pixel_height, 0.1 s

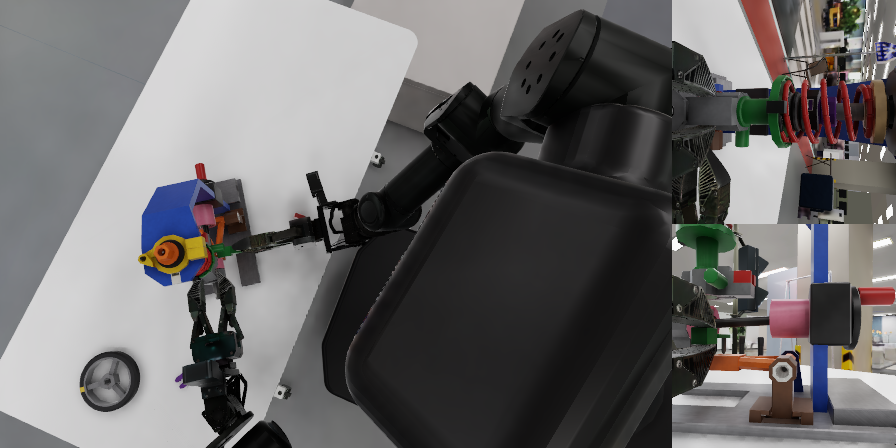R -207 875 105, -98 0 -22, 0 100 0, 16. L -249 826 43, -21 20 96, 98 0 22, 26. Camera 958, 0 98 18, 100 0 0

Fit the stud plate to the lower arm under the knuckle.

R236249082500500500484 L210277132500500500474
